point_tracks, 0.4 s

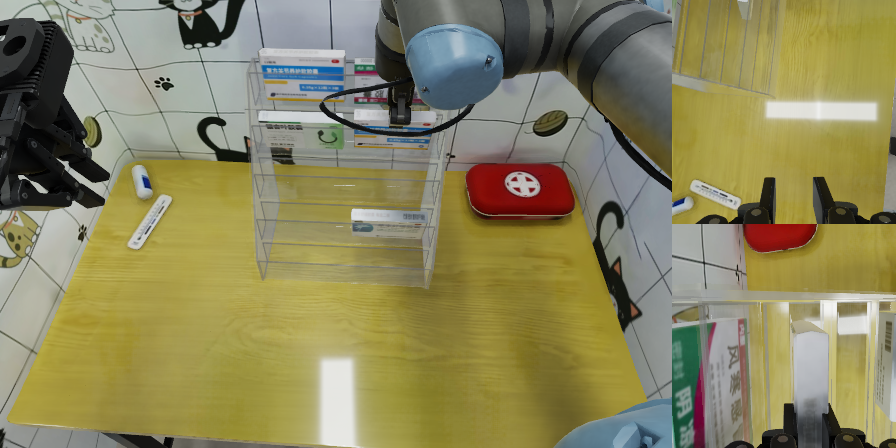R 93 -166 687, 5 36 93, -7 93 -36, 18. L -261 -40 478, 23 42 88, 6 89 -44, 28. Camera 747, -2 -62 -79
0: (403.9, 61.5, 0.575)
1: (396.8, 105.6, 0.694)
2: (396.4, 126.5, 0.681)
10: (-10.9, 114.9, 0.372)
11: (87.7, 205.7, 0.467)
12: (95.7, 167.3, 0.488)

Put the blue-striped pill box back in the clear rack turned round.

0: (404.5, 61.9, 0.577)
1: (397.4, 103.7, 0.697)
2: (396.9, 129.9, 0.680)
10: (-10.8, 115.1, 0.373)
11: (87.9, 205.6, 0.467)
12: (95.8, 167.6, 0.488)
